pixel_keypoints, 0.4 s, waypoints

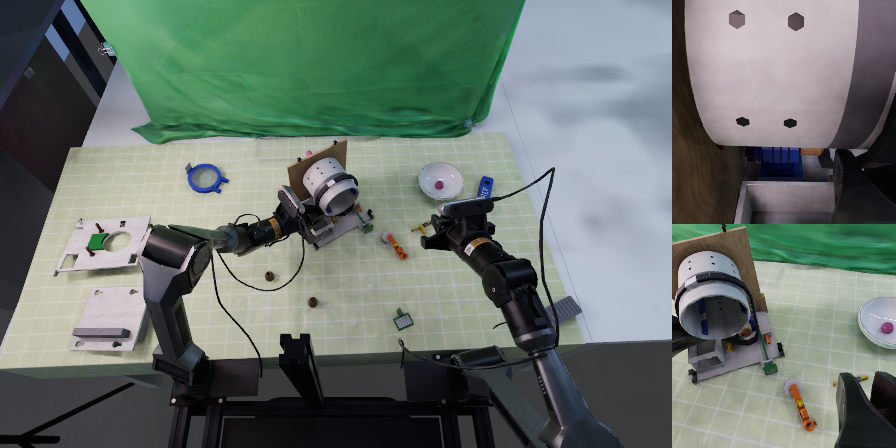R 212 -9 784, -25 -42 87, 97 -19 18, 13. L -37 -31 991, 81 -29 52, 53 74 -41, 11. Camera 934, 0 -49 -87

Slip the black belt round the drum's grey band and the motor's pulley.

R636536500597496501610491499 L442494501485478503481470498
